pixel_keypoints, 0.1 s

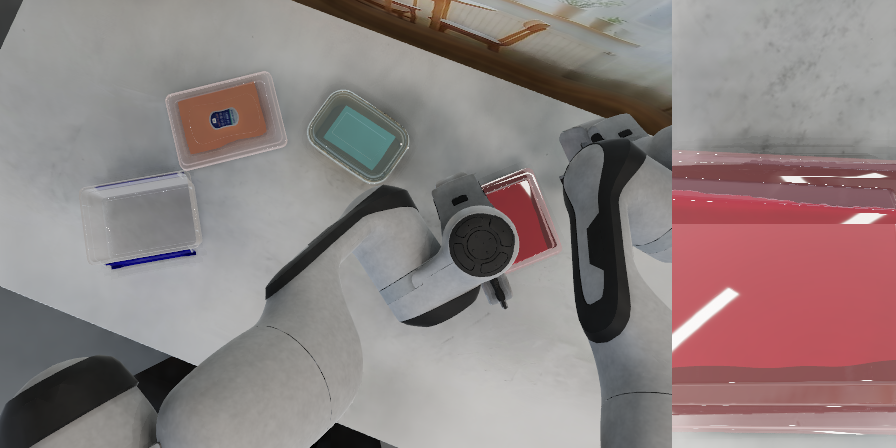R 390 -47 864, -22 17 96, -38 -92 8, 48. L 219 21 844, 22 0 97, -37 -92 8, 48. Camera 973, 0 -9 -100

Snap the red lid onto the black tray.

R790437512742487512727435509 L631535518622500514636550517
